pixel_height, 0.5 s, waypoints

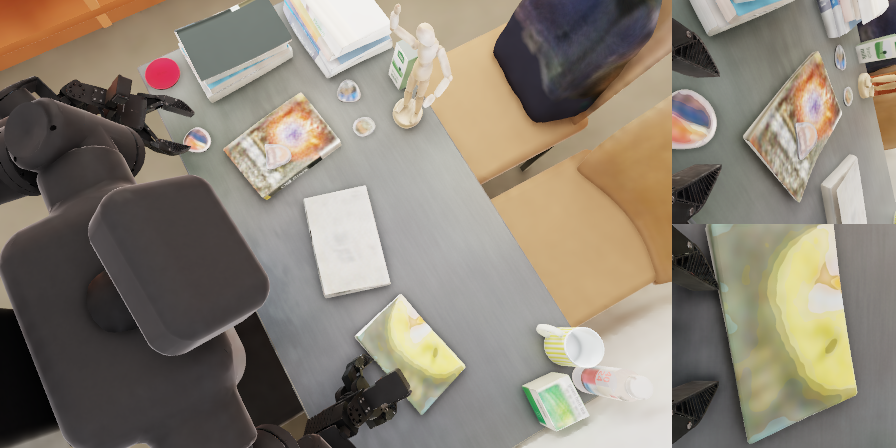R 99 1050 -94, 40 89 24, 51 0 -86, 85. L -333 1006 461, 82 58 -3, -3 -1 -100, 82. Camera 1057, 0 97 23, 100 0 0

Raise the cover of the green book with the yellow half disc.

R386379017500500499501 L192132051500500500501
